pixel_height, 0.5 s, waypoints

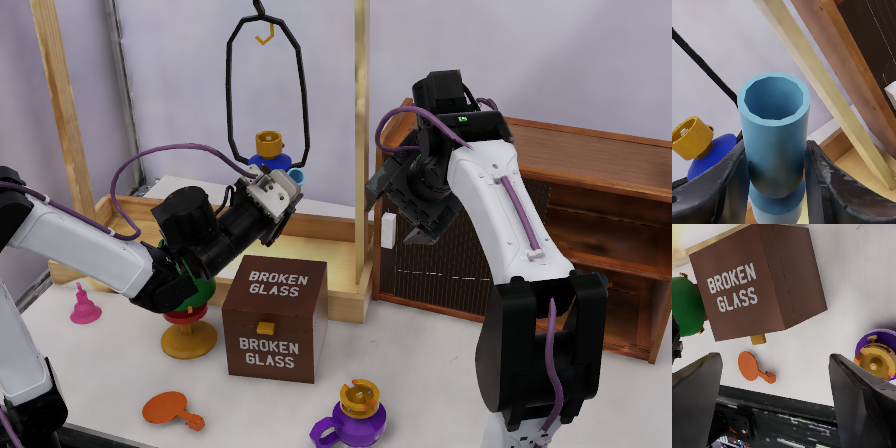R 75 568 866, -17 72 67, 76 53 -38, 62. L -71 588 974, 65 -24 72, 71 55 -45, 29. Camera 884, 0 55 83, 100 0 0

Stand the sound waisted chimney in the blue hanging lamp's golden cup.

R498276182536522454499 L244106369439496464479
